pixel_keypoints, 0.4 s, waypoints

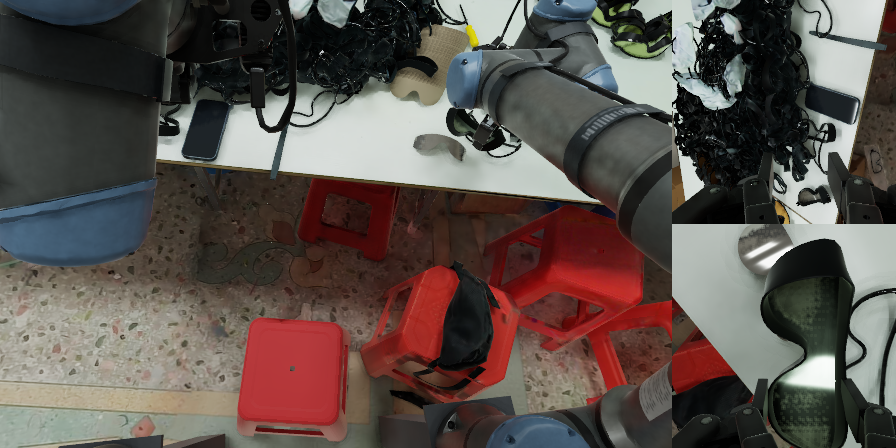R 316 -186 852, -6 42 90, 63 -69 36, 51. L -168 -204 451, -17 -27 95, -2 96 27, 39. Camera 776, 6 -41 -91

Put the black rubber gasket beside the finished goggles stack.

R684315500653380510662368491 L326194500354274501350182499
